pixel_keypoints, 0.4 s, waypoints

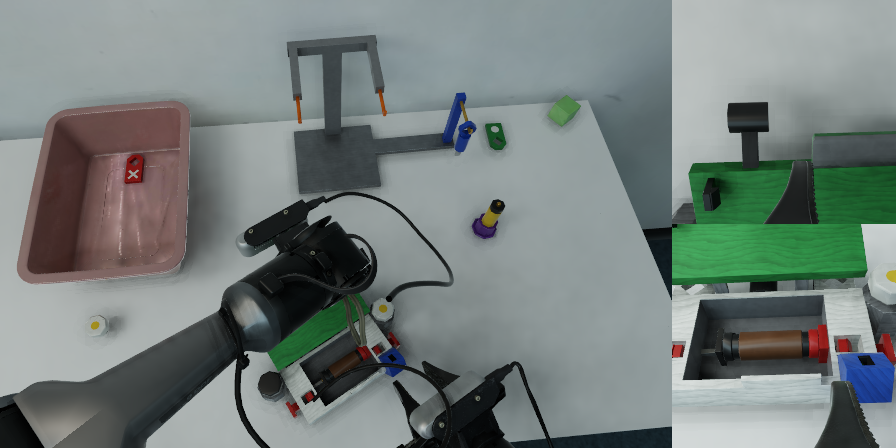R 102 199 600, -46 -38 80, 84 -49 25, 39. L -34 87 632, -10 24 97, 86 -47 21, 62. Camera 703, 0 -45 -89

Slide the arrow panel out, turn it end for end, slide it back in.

R649844499562756499599716500 L483572521500567520446617514
